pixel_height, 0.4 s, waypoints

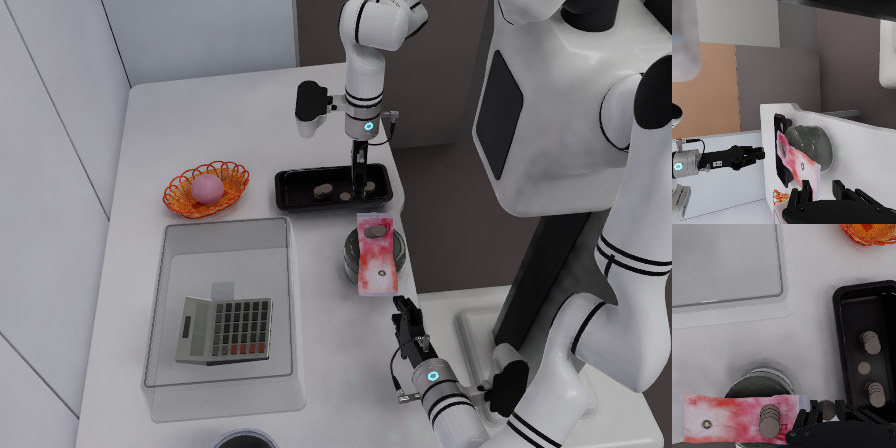R 39 730 706, -1 100 0, 0 0 100, 22. L 100 756 466, -22 33 92, -1 94 -34, 30. Camera 855, 0 76 65, 100 0 0

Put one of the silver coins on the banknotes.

R368232125500500500497 L399311099500500500499
